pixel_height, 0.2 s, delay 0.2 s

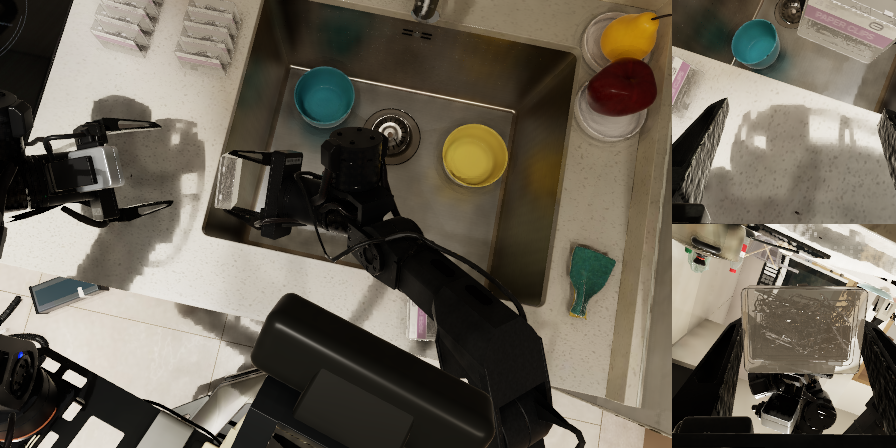R -132 617 152, -91 30 30, -17 38 -91, 66. L -225 591 168, 76 57 31, 17 29 -94, 88. Camera 903, 0 99 16, 100 0 0

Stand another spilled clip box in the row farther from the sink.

R235182286500500500488 L164169314506520502501
